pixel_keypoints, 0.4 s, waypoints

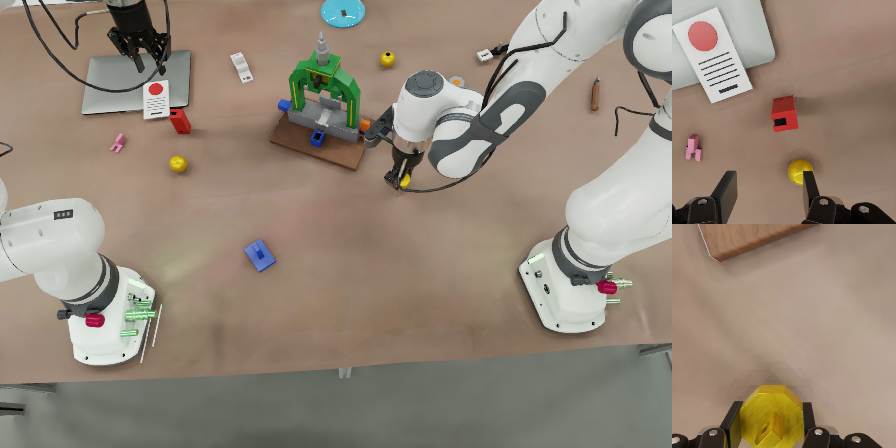R 168 -115 1169, 1 41 91, 65 -69 31, 45. L -438 -370 1079, -1 56 83, 98 16 -10, 50. Camera 1057, -1 -41 -91

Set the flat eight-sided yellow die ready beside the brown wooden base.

R571398508561440512568431502 L299197500332271499302264500
